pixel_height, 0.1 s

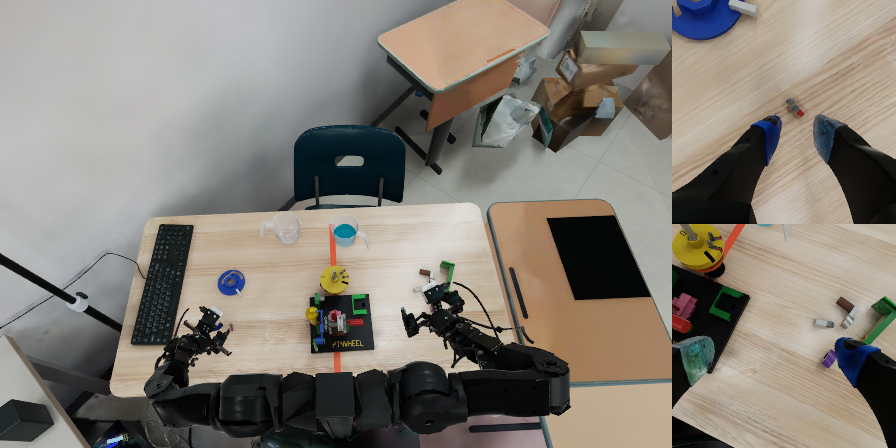R 204 1040 357, -33 66 67, 89 -1 45, 91. L -351 1198 333, 33 78 53, 84 1 -54, 24. Camera 1242, -1 87 50, 100 2 0

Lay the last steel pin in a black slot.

R419303201500500501501 L225328043501499501498
